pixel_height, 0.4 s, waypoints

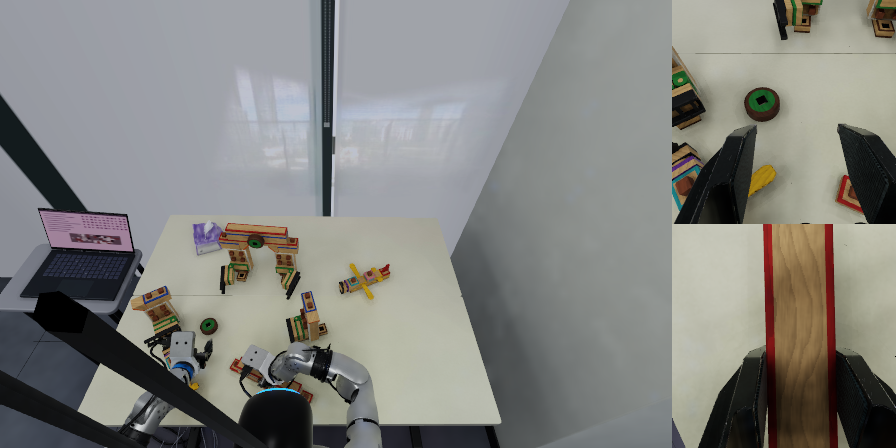R -175 951 308, -46 87 19, 39 1 92, 31. L -339 850 357, -2 51 86, 100 1 2, 49. Camera 1000, 2 73 68, 100 -2 0

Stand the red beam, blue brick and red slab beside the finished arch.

R259365117499506509469 L200342149500500500500
